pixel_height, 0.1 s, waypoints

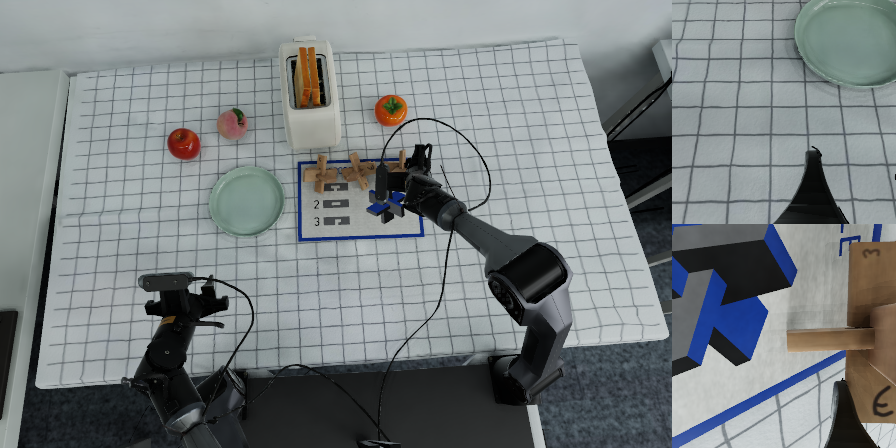R 177 914 429, 13 79 60, 1 -61 80, 28. L -279 820 148, -4 72 70, 100 -1 6, 44. Camera 974, -1 95 31, 100 1 0

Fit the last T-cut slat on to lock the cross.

R413172059498500480472 L197283154500499500501
